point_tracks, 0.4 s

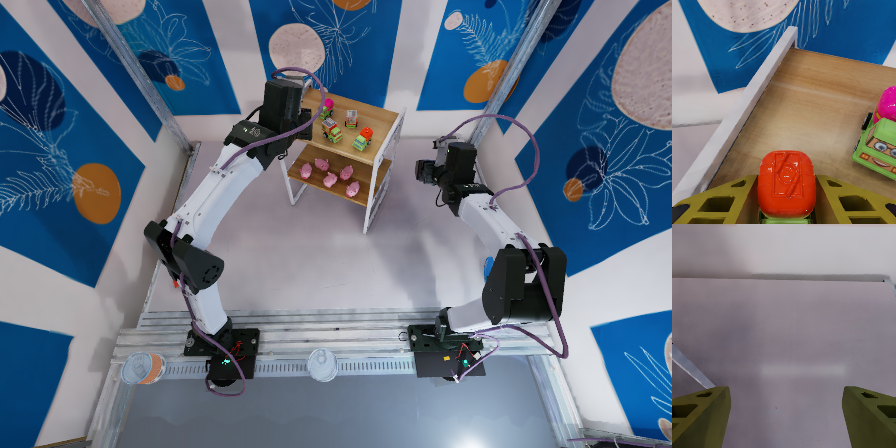R 290 -177 836, -2 -49 87, 100 -3 1, 57. L -98 -275 711, 9 -55 83, 100 8 -6, 26. Camera 850, -1 -50 -87
0: (447.0, 178.9, 0.731)
1: (419.6, 165.4, 0.836)
2: (445.1, 164.8, 0.837)
10: (286.5, 128.7, 0.612)
11: (306.5, 116.8, 0.710)
12: (288.9, 115.7, 0.713)

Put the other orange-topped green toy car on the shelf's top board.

0: (446.9, 178.9, 0.732)
1: (419.5, 165.4, 0.836)
2: (445.1, 164.8, 0.837)
10: (285.9, 128.8, 0.610)
11: (302.8, 116.6, 0.709)
12: (291.5, 115.9, 0.710)
